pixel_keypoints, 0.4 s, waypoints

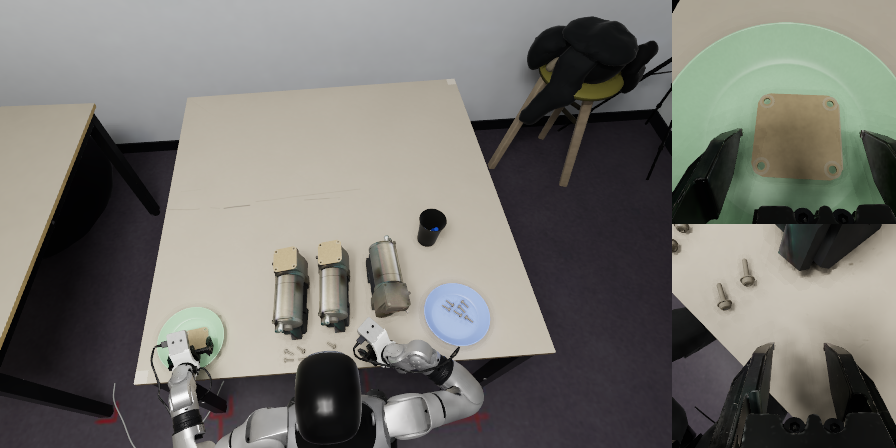R 78 330 1105, -44 9 89, 67 -63 39, 33. L -397 331 1138, -17 -31 93, 97 -22 10, 81. Camera 1174, -2 -52 -85

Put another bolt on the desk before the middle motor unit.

R606672508573657517592642511 L351718500378670501340684500
